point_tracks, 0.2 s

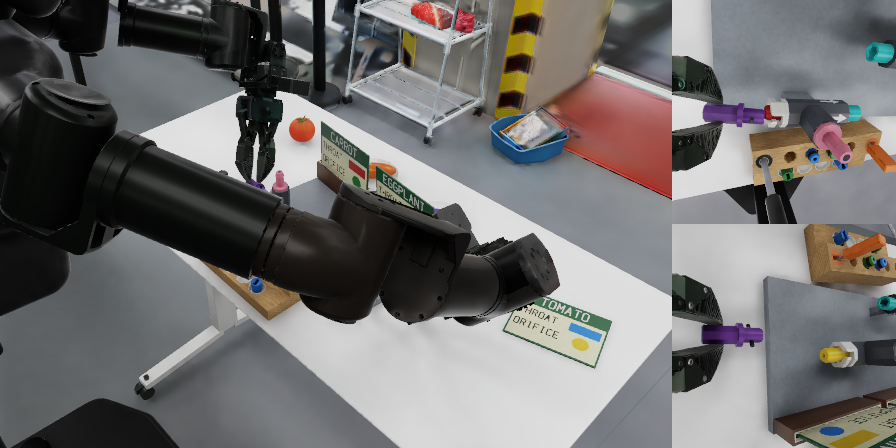R 133 151 1149, -42 32 85, 80 -30 51, 20. L -168 -93 1375, -10 99 14, -73 2 -68, 20. Camera 890, 1 -77 -64
0: (454.3, 296.3, 1.047)
1: (405.3, 316.9, 1.139)
2: (422.8, 308.2, 1.160)
10: (258.6, 119.3, 1.359)
11: (245.3, 178.2, 1.361)
12: (261.4, 178.8, 1.389)

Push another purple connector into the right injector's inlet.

0: (446.4, 291.6, 1.037)
1: (408.5, 308.3, 1.141)
2: (417.4, 302.8, 1.149)
10: (258.7, 119.3, 1.359)
11: (249.5, 178.3, 1.368)
12: (257.5, 178.6, 1.382)
